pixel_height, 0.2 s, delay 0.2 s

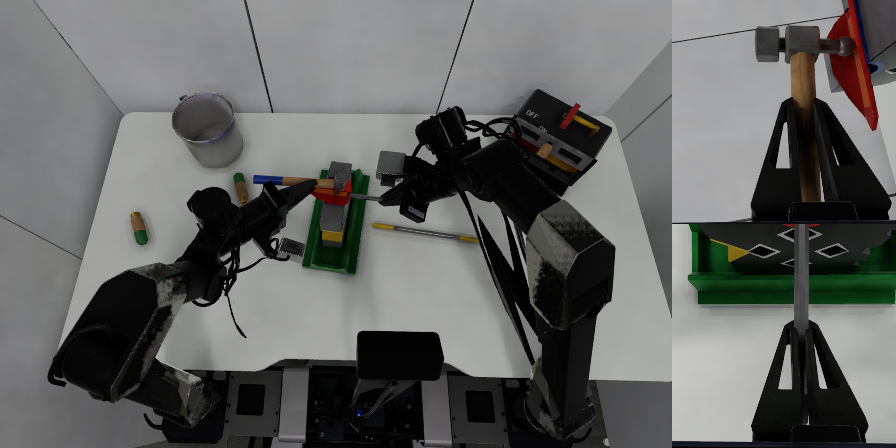R 79 689 339, -64 76 11, 16 0 99, 8. L -58 644 345, 80 11 58, -15 99 3, 15. Camera 824, -2 92 39, 100 2 0

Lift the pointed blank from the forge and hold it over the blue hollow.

R385201132499500499492 L309188174497499501485
